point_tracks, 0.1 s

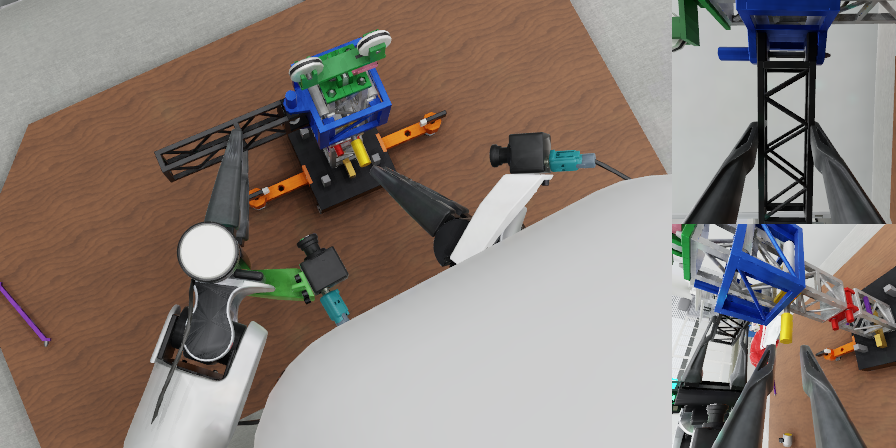R 47 -40 654, -74 -58 34, 45 -5 89, 18. L -73 -54 635, 12 -98 17, -1 17 98, 34. Camera 817, 0 -17 -99
0: (514.4, 262.2, 0.613)
1: (384.7, 174.0, 0.637)
2: (402.5, 174.5, 0.671)
10: (221.9, 307.1, 0.614)
11: (247.1, 164.0, 0.661)
12: (240.1, 146.2, 0.608)

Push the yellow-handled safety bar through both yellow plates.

0: (514.4, 262.1, 0.612)
1: (384.6, 173.9, 0.637)
2: (402.4, 174.3, 0.670)
10: (222.8, 308.6, 0.616)
11: (245.9, 160.7, 0.647)
12: (243.3, 154.2, 0.627)
